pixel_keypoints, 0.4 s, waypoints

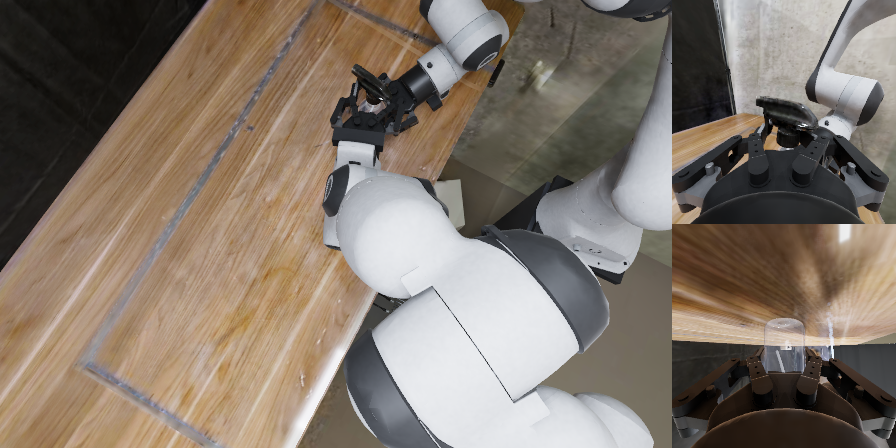R 74 -231 990, -80 55 24, 50 83 -24, 56. L 70 -265 878, 18 -95 27, 98 15 -12, 47. Camera 940, 0 -27 -96

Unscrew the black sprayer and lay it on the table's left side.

R577299499528339493536358503 L524381508547304507520299506
